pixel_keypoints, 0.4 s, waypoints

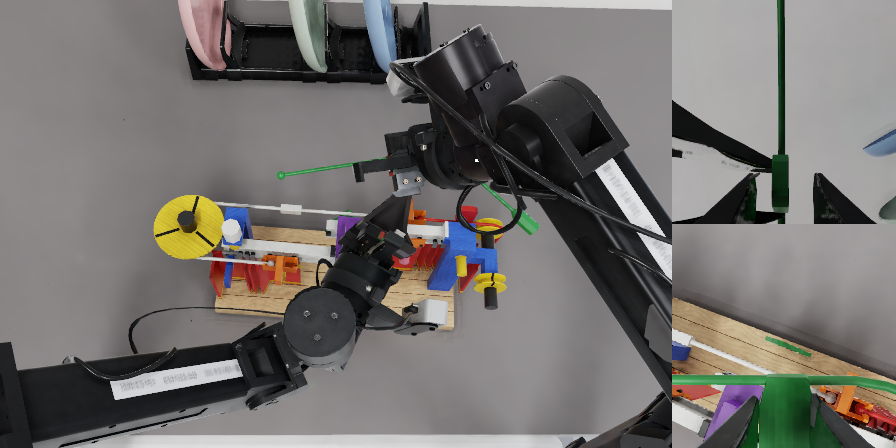R 73 -61 652, -32 0 95, 93 -17 32, 21. L 68 -28 654, 46 -81 36, -27 27 93, 22. Camera 853, 4 -42 -91

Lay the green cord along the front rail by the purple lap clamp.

R626398500560418505576414495 L518589503563457499576441506
